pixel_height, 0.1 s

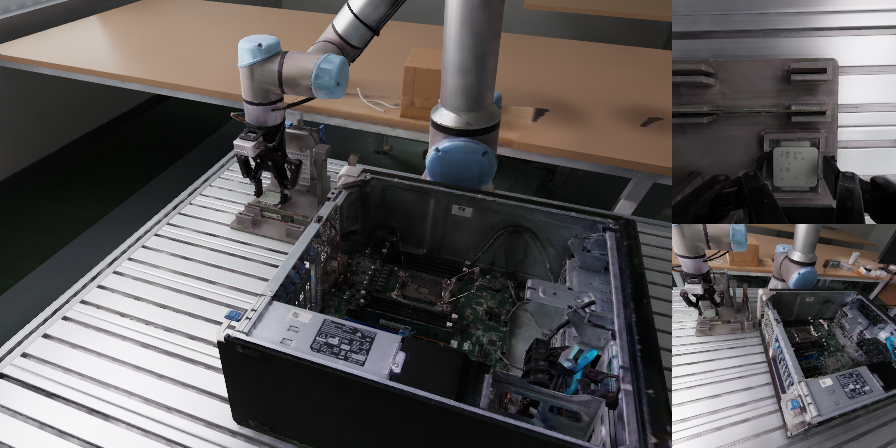R -132 577 899, 0 100 0, -93 0 37, 56. Camera 604, 0 59 81, 100 -1 0

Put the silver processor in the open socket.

R272196027500500500496
